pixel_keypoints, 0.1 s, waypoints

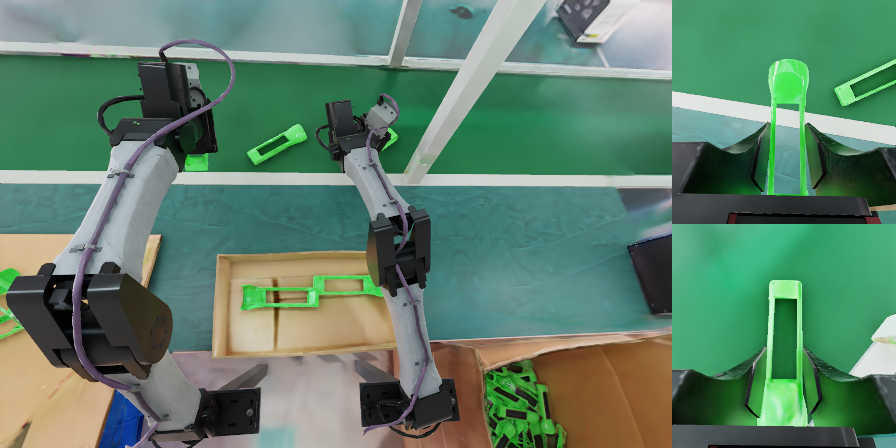R 103 -217 815, 59 -36 72, 68 71 -19, 39. L -302 -183 634, -26 -40 88, 96 -9 25, 38. Camera 701, 8 -35 -93

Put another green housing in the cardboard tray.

R524376320533361357541367367 L344424361385412388375407410
